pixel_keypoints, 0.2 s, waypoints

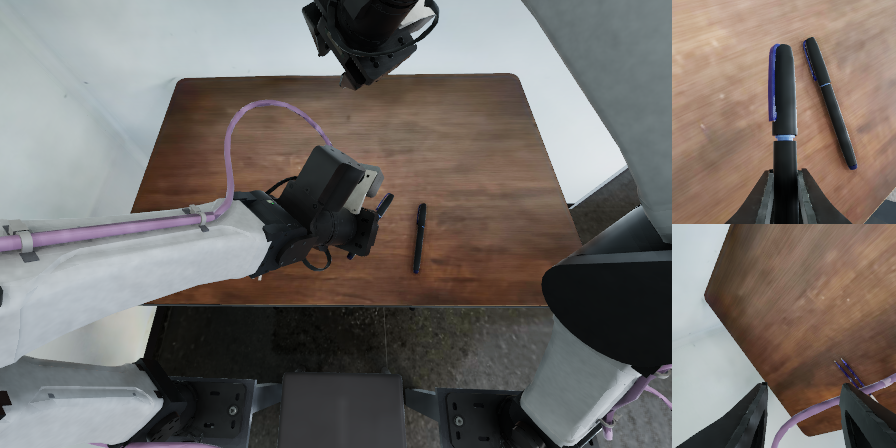R 1 -193 368, -30 1 95, 60 78 18, 39. L 57 5 524, 57 3 82, 79 27 -56, 12. Camera 555, -3 -44 -90

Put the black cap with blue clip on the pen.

R537177559482251544513314539 L526504513553493541542490521
